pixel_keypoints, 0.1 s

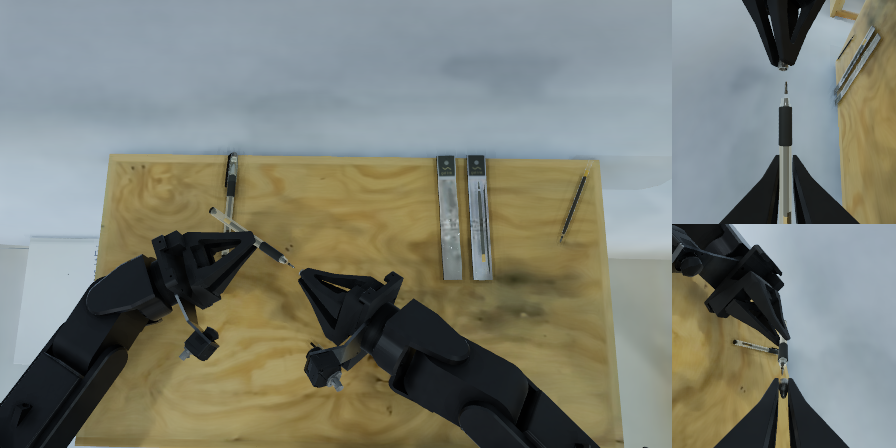R -28 62 689, -78 -49 40, 23 -80 -55, 7. L -105 22 727, 90 -44 -4, 22 37 90, 10. Camera 826, -1 -23 -97

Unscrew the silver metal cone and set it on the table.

R567679494479597496483576502 L321594500415532494408523506
